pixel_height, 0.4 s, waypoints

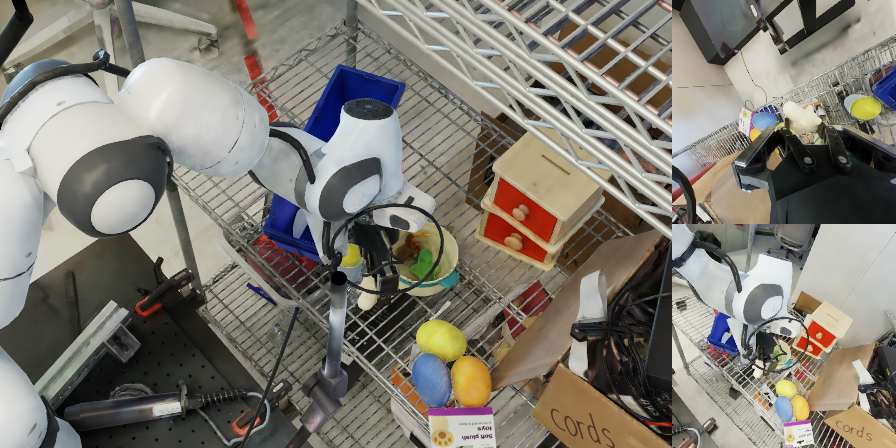R 69 1312 704, 7 95 -30, -25 31 92, 48. Camera 1439, 0 85 53, 100 0 0

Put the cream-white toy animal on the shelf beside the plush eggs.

R385317060502483498460
